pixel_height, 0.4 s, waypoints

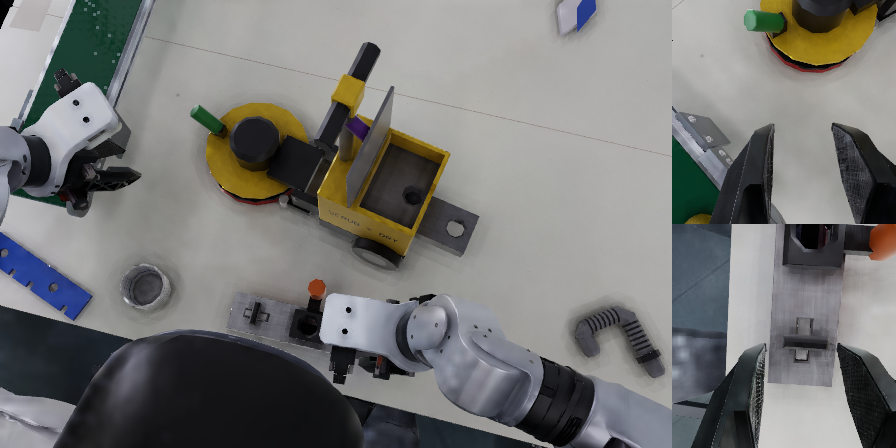R 35 695 69, -40 92 6, 17 1 98, 38. L -226 633 255, 48 82 32, 56 -1 -83, 32. Camera 761, 0 96 28, 100 0 0

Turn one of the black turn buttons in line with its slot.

R363340054501500500501 L127162128500500500499
